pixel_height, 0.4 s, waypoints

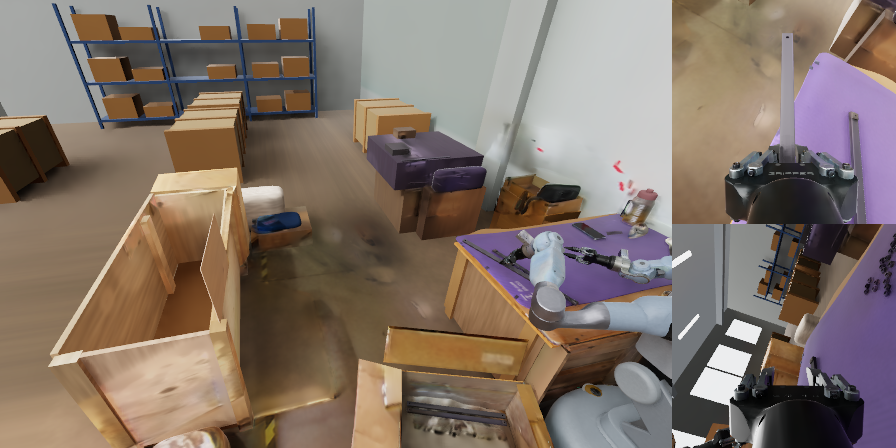R 1177 954 1279, -81 6 59, 23 95 23, 44. L 823 970 1210, -15 80 58, 78 -26 57, 21. Camera 1718, 0 53 85, 100 0 0

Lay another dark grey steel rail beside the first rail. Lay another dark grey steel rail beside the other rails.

R569251762500500500502 L489275735493483502479
